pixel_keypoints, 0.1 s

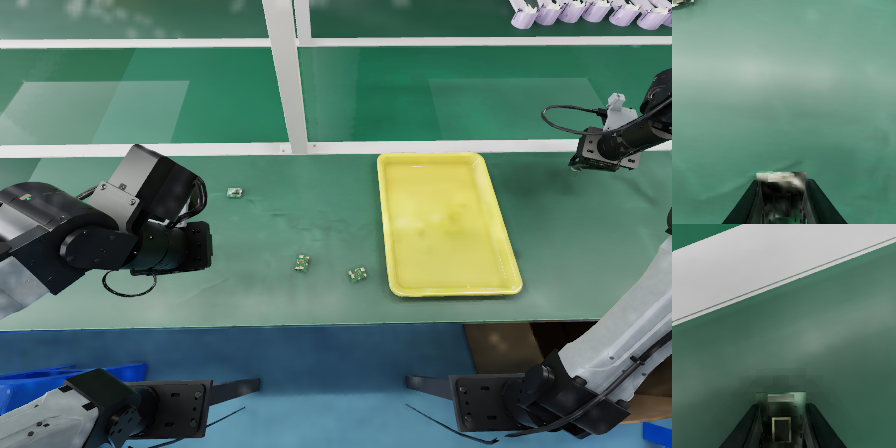R 554 -141 648, 10 12 99, 95 28 -13, 22. L -232 46 474, -5 15 99, 99 -11 7, 22. Camera 552, 1 -45 -89

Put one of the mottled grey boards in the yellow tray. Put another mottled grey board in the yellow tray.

R803354405743388422753390427 L338533485384546484373545490
